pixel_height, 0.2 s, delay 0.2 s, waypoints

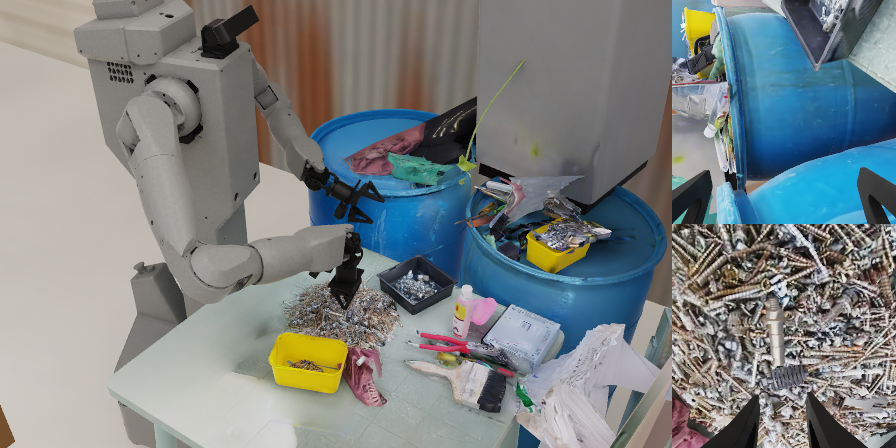R 28 1244 1433, 0 100 1, 41 -1 91, 29. L 122 1154 1763, 87 37 -33, -35 93 14, 89. Camera 1317, 0 56 83, 100 0 0

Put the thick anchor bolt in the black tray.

R343306067499498500501
